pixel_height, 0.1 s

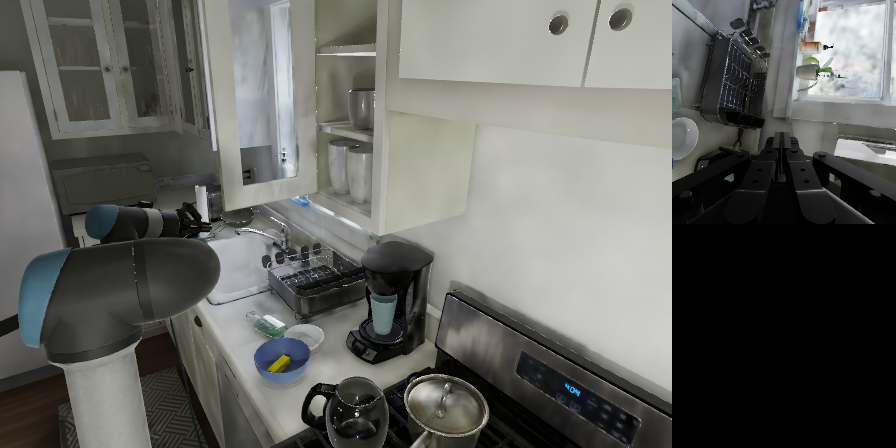R -361 414 1077, 53 34 77, 19 -94 28, 1. Camera 882, 0 35 94, 100 0 0

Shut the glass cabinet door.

R204209505500499499499
